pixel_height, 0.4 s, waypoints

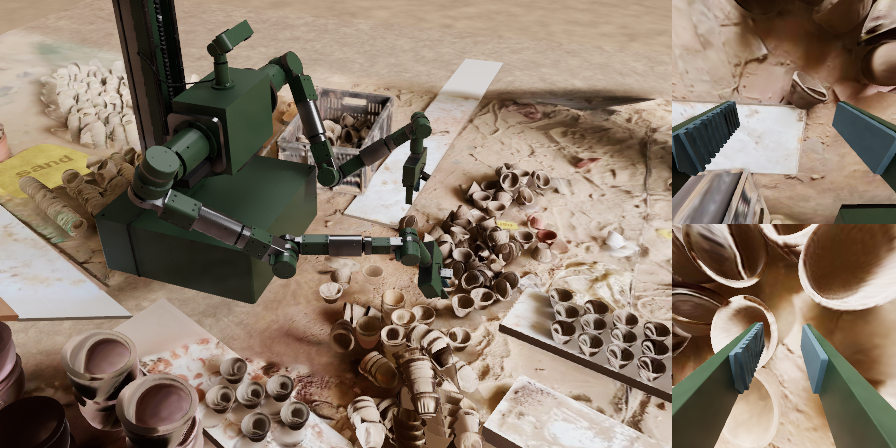R 328 1253 1476, 46 86 21, -14 30 -94, 34. L 267 1166 1888, 0 100 0, -37 0 -93, 86. Camera 1294, 0 56 83, 100 0 0

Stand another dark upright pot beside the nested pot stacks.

R445292032500499500466 L412194127
